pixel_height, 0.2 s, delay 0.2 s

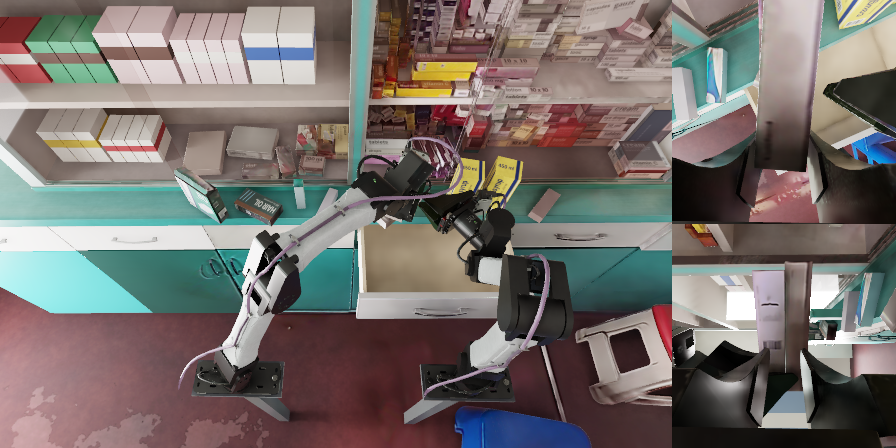R 216 786 555, -56 1 83, 0 100 -1, 32. L 145 786 537, 28 73 62, 90 1 -43, 41. Camera 1185, -1 85 53, 100 1 0

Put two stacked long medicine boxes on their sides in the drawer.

R426200402500499500555 L400208400500501500493
